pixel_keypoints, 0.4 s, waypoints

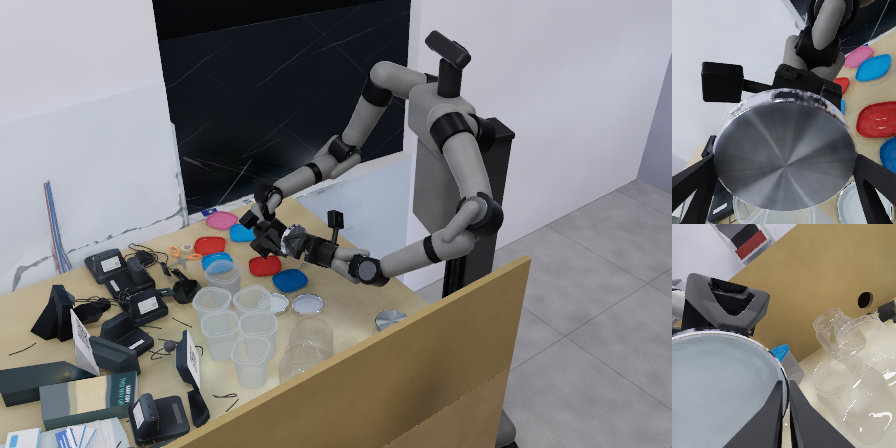R -132 74 1801, 48 43 -76, -69 73 -2, 4. L -97 49 1795, -75 -26 61, 57 21 79, 84. Camera 1302, 0 -83 -56

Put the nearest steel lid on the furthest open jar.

R430513500455534500442553500 L497549500473533498450523503
